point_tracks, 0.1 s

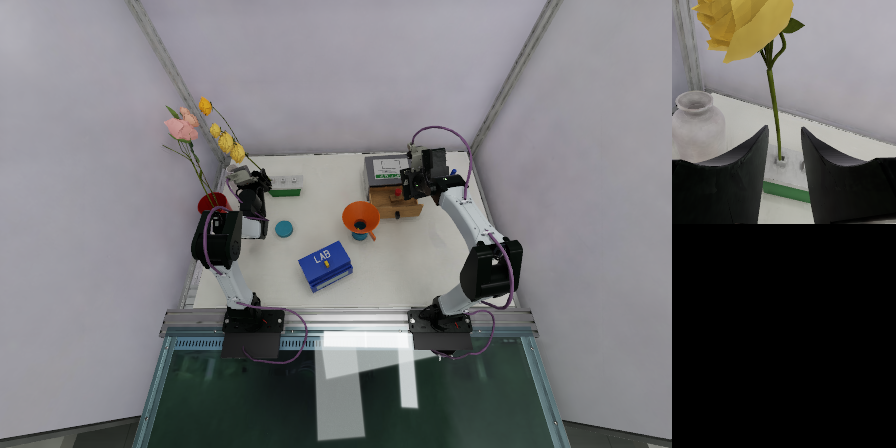R 259 -116 950, -15 -22 96, -97 24 -10, 49. L -289 -193 1016, -19 -92 34, 94 -27 -21, 35. Camera 962, -3 -50 -87
0: (426.9, 194.5, 0.834)
1: (419.9, 188.2, 0.953)
2: (401.2, 192.7, 0.946)
10: (261.2, 200.7, 0.974)
11: (264.7, 169.6, 1.010)
12: (251.7, 174.2, 1.021)

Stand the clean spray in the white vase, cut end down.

0: (426.9, 194.5, 0.834)
1: (420.0, 188.2, 0.953)
2: (401.1, 192.7, 0.946)
10: (260.3, 193.3, 0.989)
11: (263.2, 162.6, 1.022)
12: (251.0, 167.7, 1.037)
